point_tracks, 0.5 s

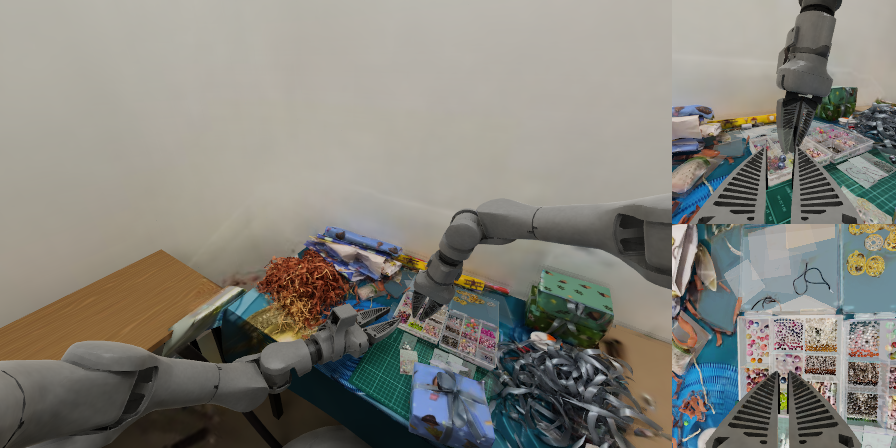R 247 272 811, -13 79 60, 85 41 -34, 10. L 153 258 756, 84 -14 52, 53 43 -73, 34. Base. Camera 675, 0 -86 -51
0: (432.7, 289.2, 0.739)
1: (413.9, 312.4, 0.816)
2: (423.5, 317.7, 0.806)
10: (356.5, 331.5, 0.693)
11: (397.7, 323.3, 0.736)
12: (384.5, 310.1, 0.776)
base: (0.000, 0.000, 0.000)

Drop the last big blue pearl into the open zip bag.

0: (432.2, 291.2, 0.743)
1: (413.4, 314.1, 0.820)
2: (423.0, 319.4, 0.810)
10: (356.5, 331.5, 0.693)
11: (397.2, 322.9, 0.738)
12: (384.9, 310.5, 0.775)
